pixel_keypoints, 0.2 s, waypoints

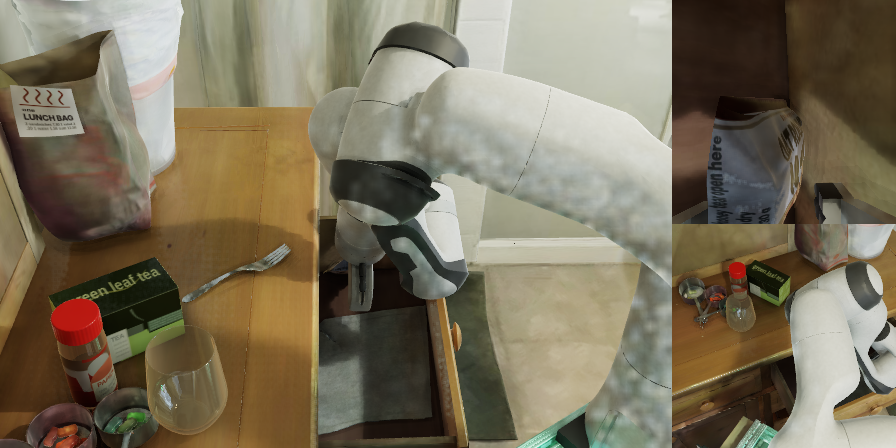R 37 65 1448, -4 35 94, 0 -94 35, 37. Camera 757, 0 -79 -61

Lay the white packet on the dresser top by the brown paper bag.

R524517497520579496520527498
